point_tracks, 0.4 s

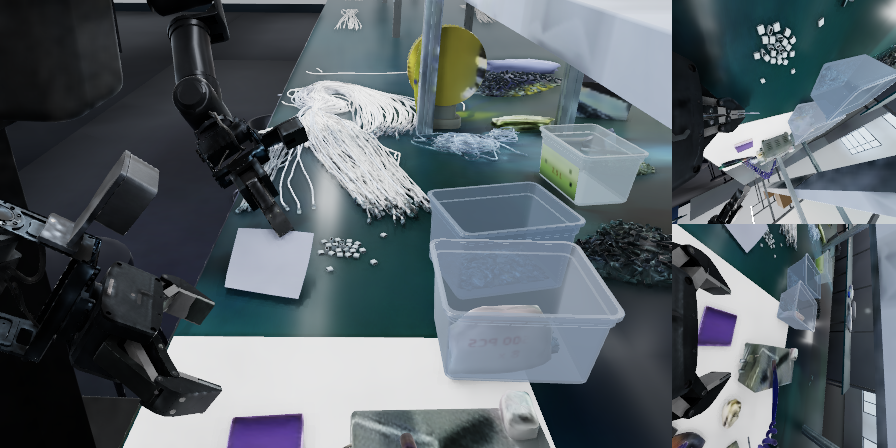R -101 120 499, 78 44 45, 23 47 -85, 107. L -87 6 902, 53 73 -43, -18 -41 -90, 2. Camera 507, 0 -89 -46
0: (92.4, 309.1, 0.444)
1: (219.4, 314.9, 0.553)
2: (228.1, 411.8, 0.445)
10: (248.4, 176.0, 0.954)
11: (280.7, 224.8, 0.892)
12: (284.2, 230.1, 0.912)

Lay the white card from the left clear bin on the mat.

10: (244.4, 180.9, 0.959)
11: (275.3, 229.6, 0.896)
12: (278.7, 234.7, 0.914)
